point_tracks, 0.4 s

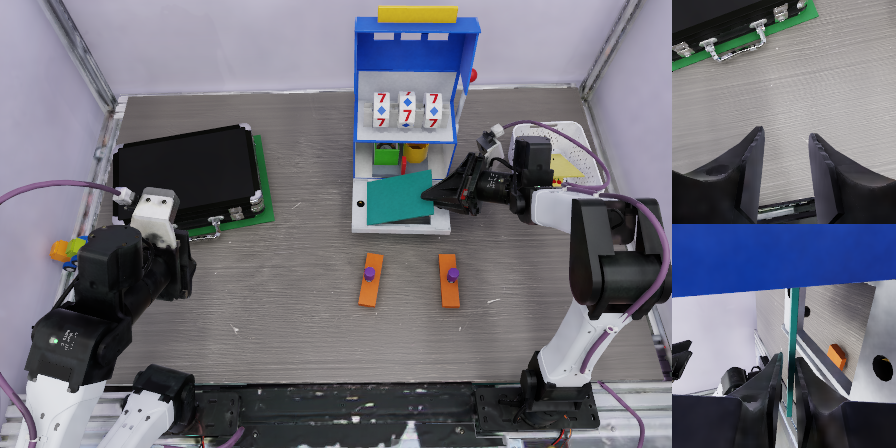R 177 -55 1000, -85 -17 50, 39 46 80, 9. L -237 55 803, 14 -43 89, 99 12 -10, 33. Camera 970, -2 -49 -87
0: (493.0, 204.4, 0.940)
1: (427.8, 191.0, 0.989)
2: (431.5, 198.7, 1.012)
10: (142.5, 304.6, 0.695)
11: (196.4, 262.4, 0.800)
12: (162.5, 257.8, 0.805)

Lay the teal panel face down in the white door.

0: (494.0, 208.4, 0.951)
1: (428.9, 193.1, 0.996)
2: (433.9, 203.3, 1.027)
10: (142.5, 304.7, 0.696)
11: (196.7, 262.4, 0.800)
12: (162.3, 257.8, 0.805)
